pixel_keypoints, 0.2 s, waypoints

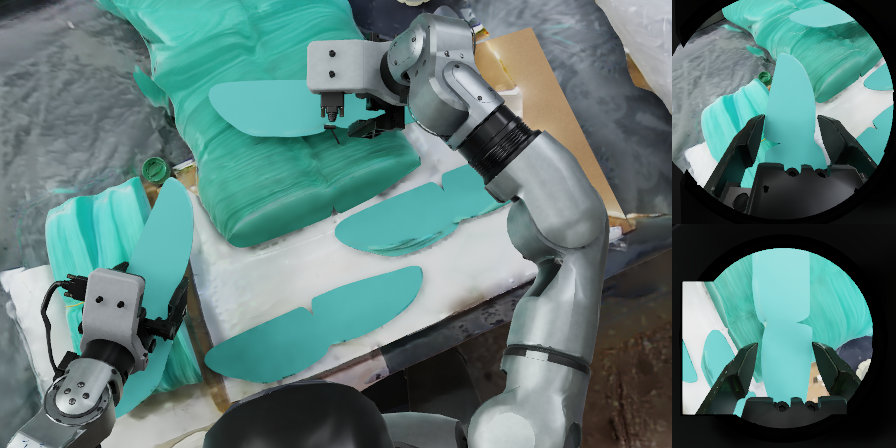R 21 -135 795, -41 12 90, 3 -99 14, 63. L -195 58 772, 21 -65 74, 97 25 -5, 62. Camera 854, -3 -12 -99

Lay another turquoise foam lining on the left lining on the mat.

R597259480539366481535271480 L290695498383594494325550496
